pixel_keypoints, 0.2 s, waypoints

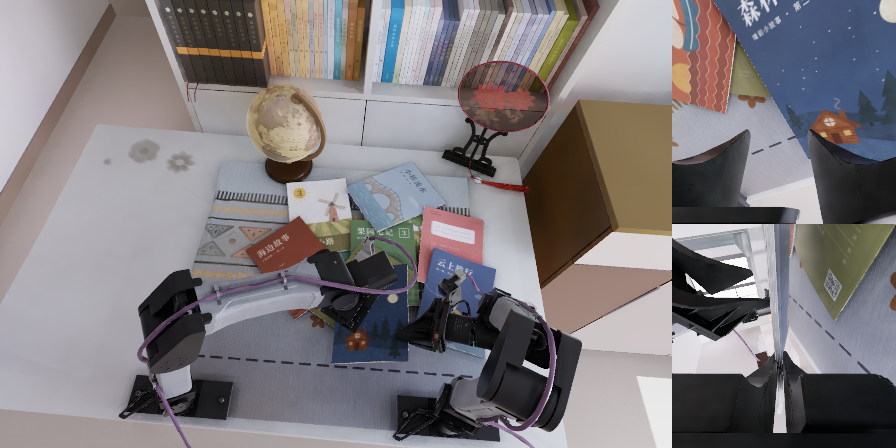R 137 230 871, -91 -10 41, 27 60 75, 4. L 6 191 885, 11 26 96, 83 51 -23, 57. Camera 966, 2 -50 -87

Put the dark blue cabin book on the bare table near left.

R633672485573645479574649475 L496613439525638442488601451
